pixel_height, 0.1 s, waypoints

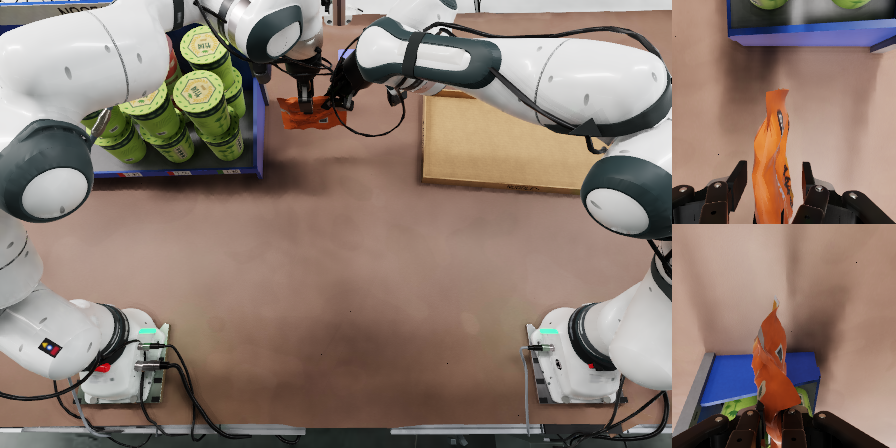R -31 808 599, -57 82 -1, 1 -1 -100, 15. L -75 808 602, 0 100 0, -2 0 100, 50. Camera 1034, -1 94 35, 100 1 0

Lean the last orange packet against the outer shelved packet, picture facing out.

R327102226500499500485 L309101226500500500458
